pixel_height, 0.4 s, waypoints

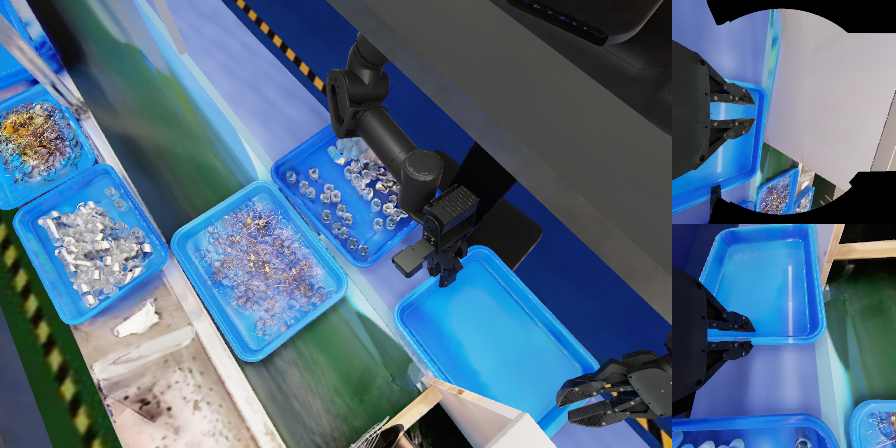R 241 839 223, 15 95 -27, -56 31 77, 18. L 399 696 -44, -65 69 -32, -60 -21 78, 27. Camera 866, 0 92 39, 100 0 0

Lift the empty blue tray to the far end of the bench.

R440276036501500499482 L569408170500500500501
